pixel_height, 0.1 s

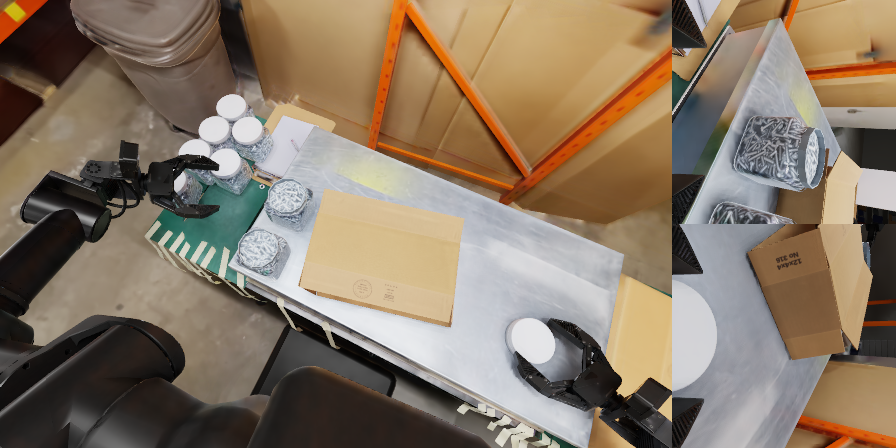R 405 716 9, -54 42 73, 80 -1 60, 102. L -268 694 338, 91 40 12, 13 1 -99, 103. Camera 914, 0 94 33, 100 0 0

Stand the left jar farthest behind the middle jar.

R526332200500500500501 L211195195498473500501
